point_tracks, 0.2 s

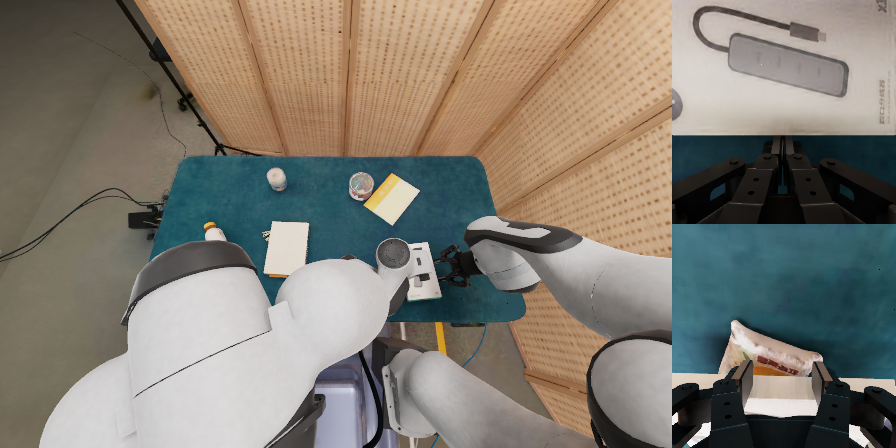R 361 159 769, -42 35 84, 11 94 -34, 45. L 220 176 766, 29 35 89, 10 92 -39, 1. Camera 846, 0 -37 -93
0: (472.2, 262.8, 0.668)
1: (437.4, 260.5, 0.780)
2: (442.4, 279.3, 0.758)
10: (397.8, 269.1, 0.659)
11: (400.0, 278.0, 0.762)
12: (398.7, 271.8, 0.770)

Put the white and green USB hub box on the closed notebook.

0: (450.7, 263.0, 0.665)
1: (418.4, 261.4, 0.775)
2: (422.7, 280.3, 0.751)
10: (387.8, 267.7, 0.638)
11: (393.0, 276.6, 0.739)
12: (391.9, 270.5, 0.747)
